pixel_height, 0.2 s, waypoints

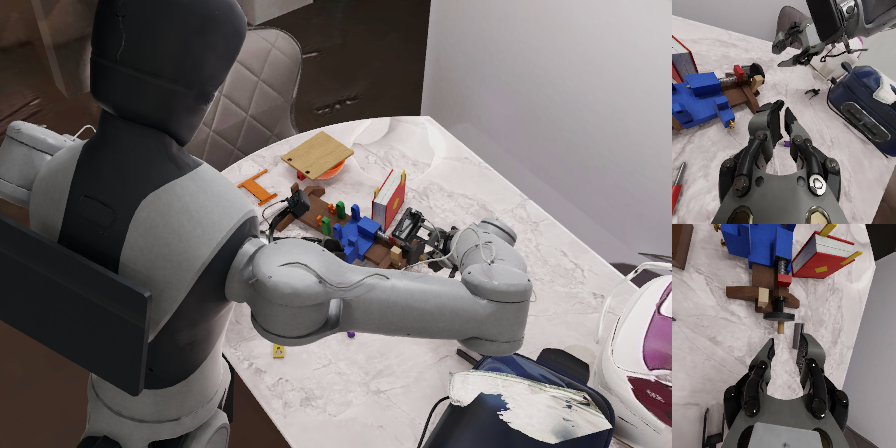R 199 1282 1161, -30 70 65, 53 -44 73, 32. L 7 1259 1122, 98 18 8, 14 -41 -90, 0. Camera 1398, 0 72 69, 100 0 0

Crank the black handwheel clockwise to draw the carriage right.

R436262078510498504501 L341258136514504506500
